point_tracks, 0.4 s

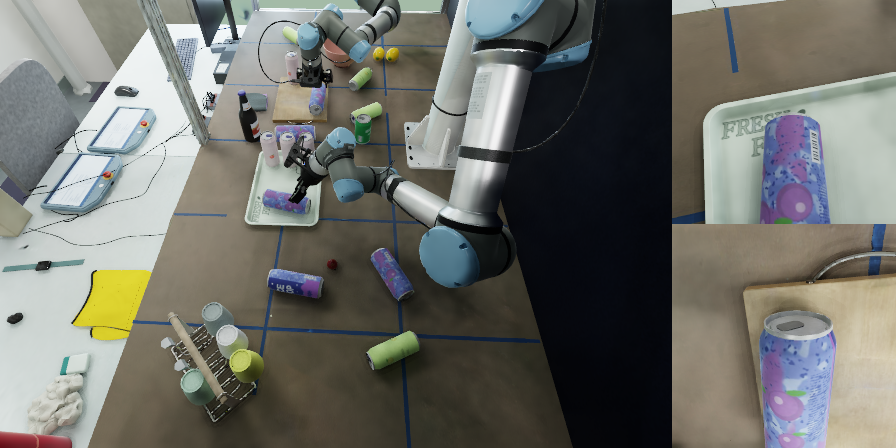R -86 -599 1488, 4 18 98, -100 -6 5, 88. L -140 -112 1174, -51 37 78, 26 -80 55, 88. Camera 1009, -1 -57 -82
0: (313.3, 68.7, 1.370)
1: (328.5, 86.4, 1.486)
2: (303.8, 85.4, 1.491)
10: (311.0, 174.5, 1.081)
11: (299.9, 179.9, 1.203)
12: (289.8, 203.3, 1.145)

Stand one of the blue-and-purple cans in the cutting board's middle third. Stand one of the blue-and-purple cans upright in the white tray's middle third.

0: (313.9, 73.7, 1.390)
1: (328.8, 90.8, 1.506)
2: (304.5, 89.8, 1.511)
10: (308.3, 178.3, 1.099)
11: (297.7, 183.2, 1.222)
12: (287.7, 206.4, 1.163)
